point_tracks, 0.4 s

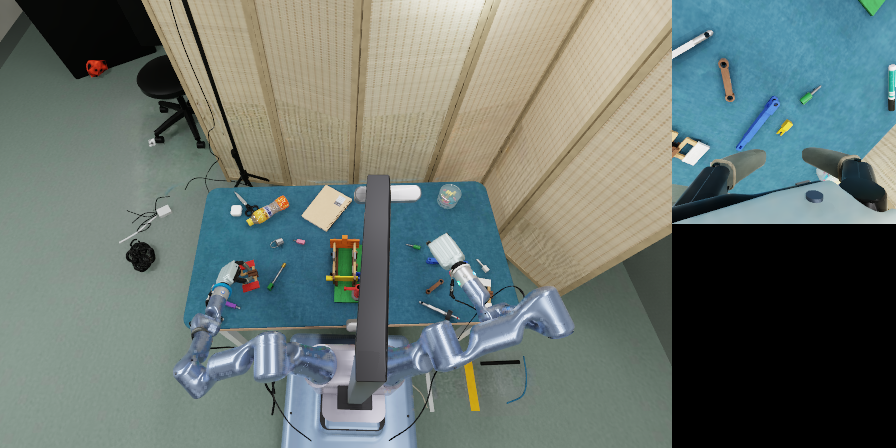R 357 104 1239, 5 18 98, -56 -81 18, 30, tips -6 70 133, -4 123 141, -12 86 85, -30 86 81, -49 91 78. L -347 202 1413, 71 17 69, -34 -77 54, 25, tips -8 71 134, -6 121 142, 5 86 85, 23 87 81, 41 93 78. Camera 1403, -1 -49 -87
0: (445.2, 249.5, 1.121)
1: (440.9, 259.0, 1.235)
2: (432.3, 247.4, 1.243)
3: (-0.006, 0.070, 0.133)
4: (-0.004, 0.123, 0.141)
5: (-0.012, 0.086, 0.085)
6: (-0.030, 0.086, 0.081)
7: (-0.049, 0.091, 0.078)
10: (222.8, 271.7, 1.331)
11: (249.2, 269.3, 1.425)
12: (251.5, 278.7, 1.401)
13: (-0.008, 0.071, 0.134)
14: (-0.006, 0.121, 0.142)
15: (0.005, 0.086, 0.085)
16: (0.023, 0.087, 0.081)
17: (0.041, 0.093, 0.078)

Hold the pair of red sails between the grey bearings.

0: (445.2, 249.6, 1.121)
1: (441.1, 259.4, 1.234)
2: (432.0, 247.0, 1.244)
3: (-0.006, 0.071, 0.133)
10: (219.6, 274.4, 1.338)
11: (246.2, 273.1, 1.428)
12: (247.4, 277.3, 1.419)
14: (-0.006, 0.120, 0.141)
